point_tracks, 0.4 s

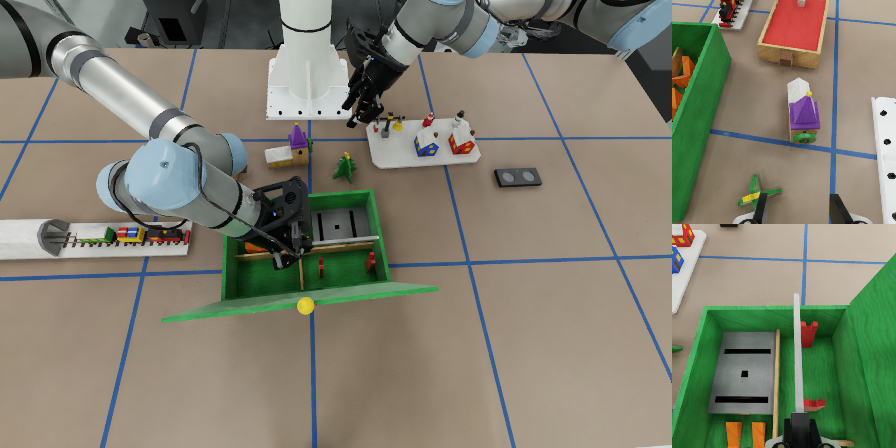R -66 42 589, 43 32 84, 12 91 -41, 17. L 31 -264 717, -50 44 74, -20 -89 40, 54. Camera 707, 5 -42 -91
0: (265.2, 225.6, 0.488)
1: (302.4, 236.4, 0.597)
2: (303.7, 253.6, 0.582)
10: (379.1, 74.6, 0.628)
11: (345.8, 103.9, 0.732)
12: (352.3, 126.9, 0.702)

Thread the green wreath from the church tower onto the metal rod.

0: (257.1, 209.2, 0.483)
1: (296.1, 227.3, 0.588)
2: (296.6, 236.6, 0.580)
10: (366.1, 78.4, 0.642)
11: (334.5, 106.8, 0.745)
12: (341.1, 129.4, 0.716)
